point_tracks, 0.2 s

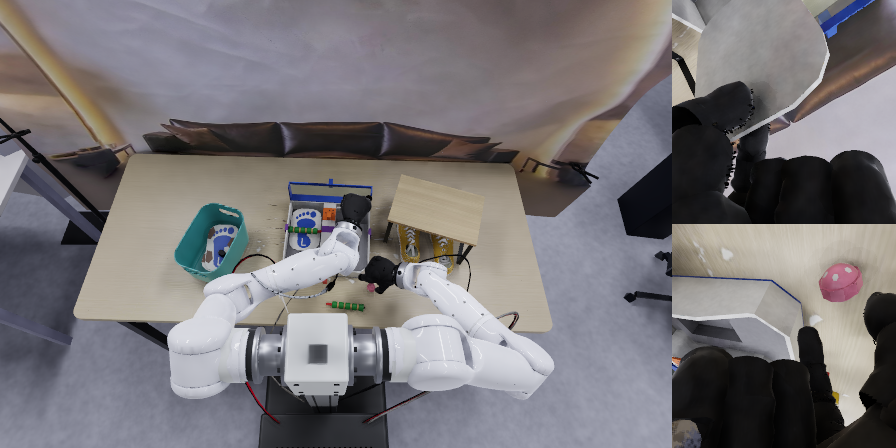R 121 195 1290, -17 60 78, 64 67 -37, 36, tips -47 -122 198, -26 -164 198, -42 -128 96, -29 -131 86, -8 -124 84. L 75 -51 1259, 26 5 96, 5 -100 4, 2, tips -2 150 191, -5 153 177, -28 134 93, -16 135 89, 2 128 78. Camera 1279, 1 -49 -87
0: (381.9, 263.9, 1.196)
1: (366.8, 276.4, 1.301)
2: (378.1, 288.5, 1.280)
3: (-0.047, -0.122, 0.198)
4: (-0.026, -0.164, 0.198)
5: (-0.042, -0.128, 0.096)
6: (-0.029, -0.131, 0.086)
7: (-0.008, -0.124, 0.084)
10: (350.8, 204.8, 1.143)
11: (359.1, 205.1, 1.259)
12: (358.9, 211.8, 1.258)
13: (-0.002, 0.150, 0.191)
14: (-0.005, 0.153, 0.177)
15: (-0.028, 0.134, 0.093)
16: (-0.016, 0.135, 0.089)
17: (0.002, 0.128, 0.078)

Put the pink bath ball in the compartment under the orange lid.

0: (381.9, 263.9, 1.196)
1: (366.5, 276.0, 1.301)
2: (378.5, 288.9, 1.279)
7: (-0.008, -0.124, 0.083)
10: (350.6, 204.6, 1.143)
11: (359.1, 205.3, 1.259)
12: (358.8, 211.4, 1.258)
13: (-0.003, 0.150, 0.191)
